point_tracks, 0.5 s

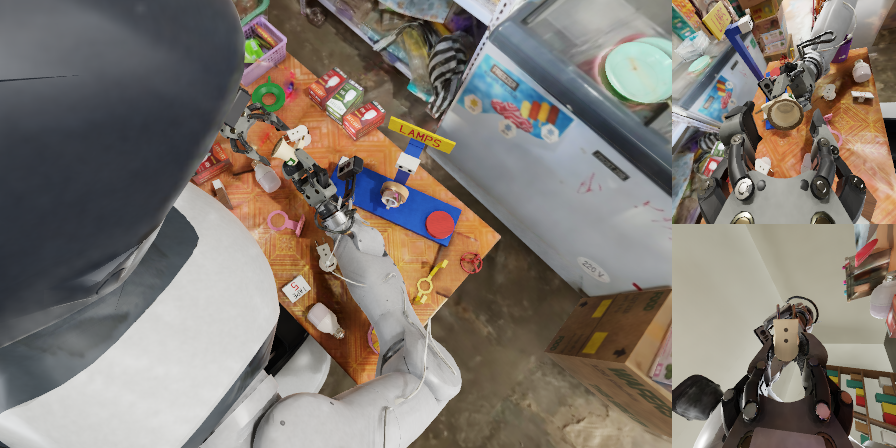R -88 -145 774, -56 -82 -16, -55 22 80, 33. L -124 -162 757, 86 48 17, -49 87 4, 69. Camera 925, 1 -28 -96
0: (326.2, 202.4, 0.793)
1: (300.7, 151.3, 0.753)
2: (289.2, 160.6, 0.795)
10: (224.5, 115.9, 0.736)
11: (266.6, 165.0, 0.758)
12: (287.2, 127.9, 0.755)

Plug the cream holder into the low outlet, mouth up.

0: (326.3, 202.3, 0.793)
1: (297.1, 154.3, 0.766)
2: (292.8, 157.7, 0.782)
10: (225.3, 117.2, 0.735)
11: (274.7, 153.1, 0.756)
12: (280.7, 142.4, 0.755)
